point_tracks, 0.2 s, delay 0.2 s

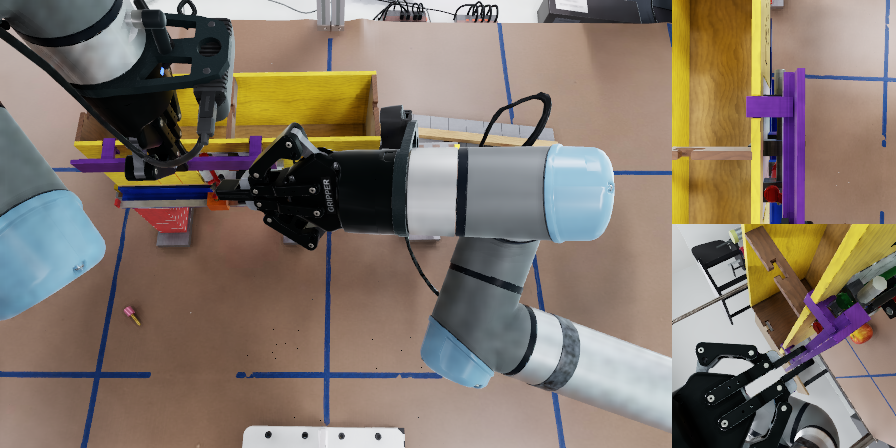R -101 -33 422, -97 -4 25, 13 79 61, 2. L -181 -74 493, 0 35 94, 2 94 -35, 12. Camera 806, 1 -35 -94
0: (352.2, 191.7, 0.391)
1: (228.4, 179.9, 0.415)
2: (234.7, 199.0, 0.428)
10: (130.0, 91.2, 0.380)
11: (175.2, 171.1, 0.487)
12: (178.3, 146.0, 0.498)

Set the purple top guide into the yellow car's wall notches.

0: (440.5, 159.8, 0.397)
1: (319.5, 131.3, 0.435)
2: (330.4, 177.3, 0.466)
10: (108.7, 68.8, 0.353)
11: (163.8, 152.0, 0.463)
12: (168.0, 125.2, 0.472)
